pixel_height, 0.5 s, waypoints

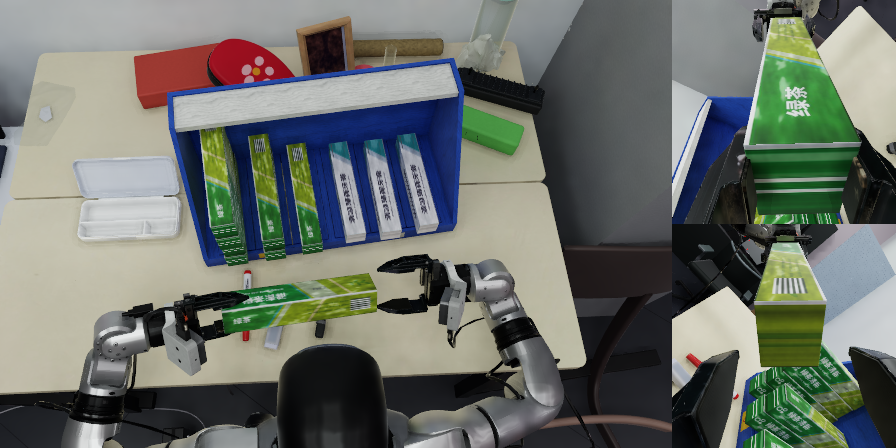R 85 792 245, -99 -5 -12, -4 -79 61, 63. L -123 770 204, 95 18 27, 2 79 -61, 34. Camera 1035, 1 91 40, 100 -1 0

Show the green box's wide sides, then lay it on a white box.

R380288244500501500499 L247308266500499500490
